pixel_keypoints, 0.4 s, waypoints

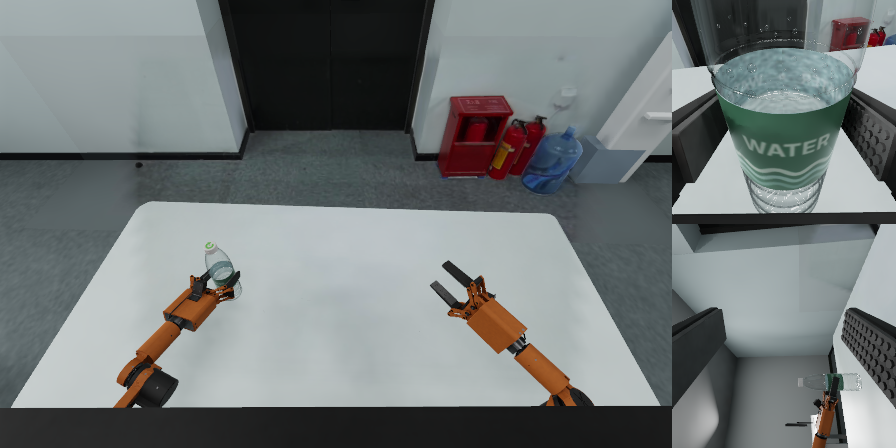R 231 111 719, -61 -63 48, -9 66 75, 73. L -305 132 893, 30 -49 82, 95 23 -21, 62. Base. Camera 889, 0 -66 -75

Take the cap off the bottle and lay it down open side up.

R618663502591576511567615480 L410645467446605467433596462 B500500500
